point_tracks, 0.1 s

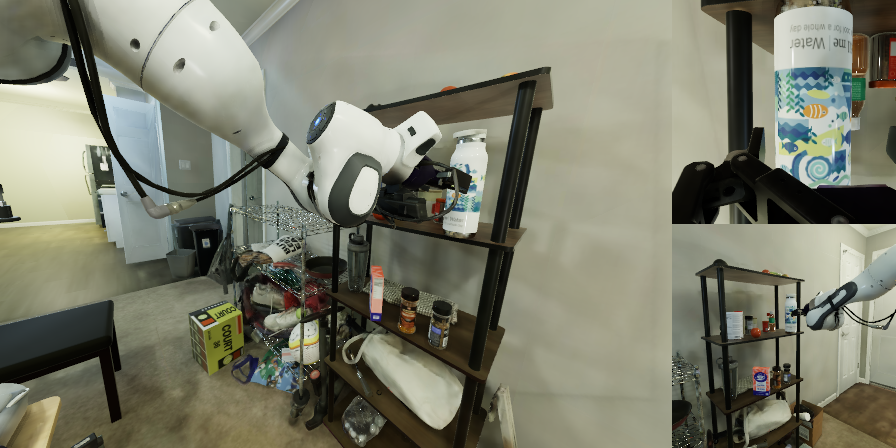R 253 -80 509, 81 20 56, -53 -18 83, 88. Camera 124, 5 -98 -20
0: (414.5, 171.9, 0.442)
1: (470.8, 190.3, 0.464)
2: (426.2, 187.8, 0.554)

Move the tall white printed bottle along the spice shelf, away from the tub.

0: (413.1, 174.5, 0.441)
1: (469.1, 193.8, 0.464)
2: (424.7, 190.6, 0.553)
